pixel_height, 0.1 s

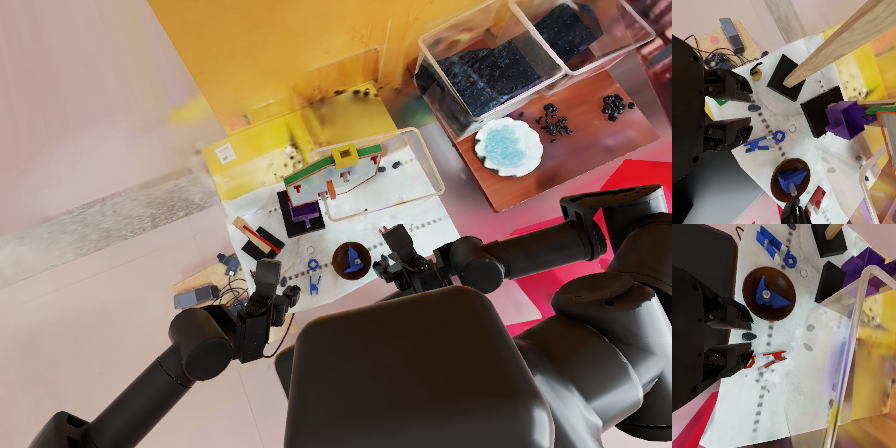R 143 880 144, -22 91 36, 85 0 53, 24. L -136 857 68, 7 91 42, 99 0 -17, 29. Camera 900, 1 96 27, 100 -1 0

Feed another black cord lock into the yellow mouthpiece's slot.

R385259014500500500499 L282287043500500500501
